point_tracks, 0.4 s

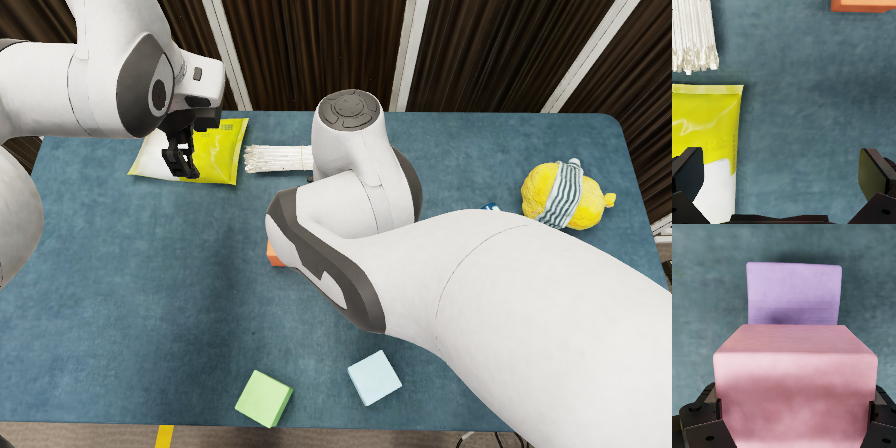R 9 3 772, -2 40 92, -1 92 -40, 61. L -237 -125 726, 0 38 92, -2 92 -38, 85. Camera 858, -1 -39 -92
0: (342.8, 195.1, 0.662)
1: (340.7, 205.4, 0.788)
2: (340.7, 246.5, 0.756)
10: (171.4, 105.9, 0.615)
11: (192.2, 177.9, 0.706)
12: (201.1, 125.2, 0.746)

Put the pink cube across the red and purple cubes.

0: (340.3, 198.9, 0.675)
1: (340.9, 213.1, 0.798)
2: (340.2, 243.3, 0.774)
10: (159.6, 90.2, 0.611)
11: (182.5, 165.3, 0.701)
12: (192.7, 112.9, 0.741)
